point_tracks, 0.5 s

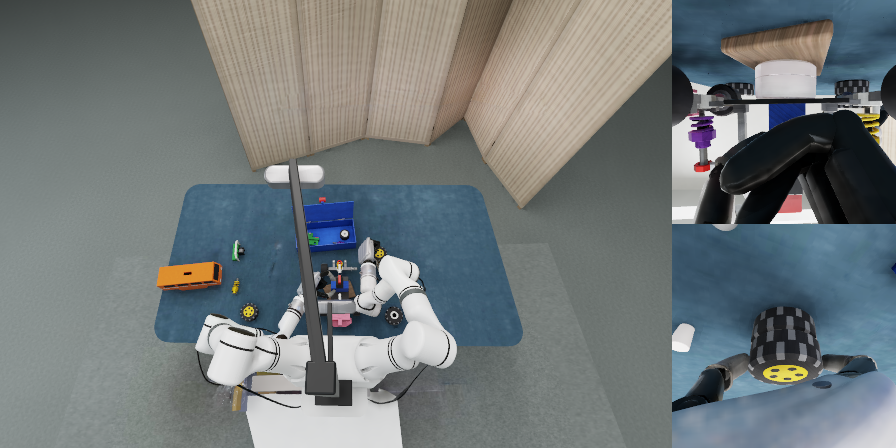R 176 128 1340, 54 21 82, -37 -81 45, 67, tips -4 81 139, -14 138 154, -14 79 81, -30 80 71, -46 83 61. L -8 244 1245, 96 12 27, -3 -88 48, 30, tips 0 91 123, 20 121 148, 18 80 81, 34 81 71, 54 79 71. Camera 1288, -1 -48 -88
0: (364.7, 250.5, 1.242)
1: (382.5, 263.4, 1.321)
2: (373.5, 245.7, 1.360)
3: (-0.004, 0.081, 0.139)
4: (-0.014, 0.138, 0.154)
5: (-0.014, 0.079, 0.081)
6: (-0.030, 0.080, 0.071)
7: (-0.046, 0.083, 0.061)
10: (303.7, 284.6, 1.212)
11: (333.8, 280.5, 1.256)
12: (334.1, 292.8, 1.233)
13: (0.000, 0.091, 0.123)
14: (0.020, 0.121, 0.148)
15: (0.018, 0.080, 0.081)
16: (0.034, 0.081, 0.071)
17: (0.054, 0.079, 0.071)

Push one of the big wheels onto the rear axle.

0: (367.0, 249.3, 1.211)
1: (380.6, 258.8, 1.303)
2: (376.4, 250.1, 1.321)
3: (-0.004, 0.080, 0.139)
10: (303.2, 284.3, 1.213)
11: (333.3, 283.7, 1.251)
12: (333.5, 288.6, 1.242)
14: (0.020, 0.120, 0.148)
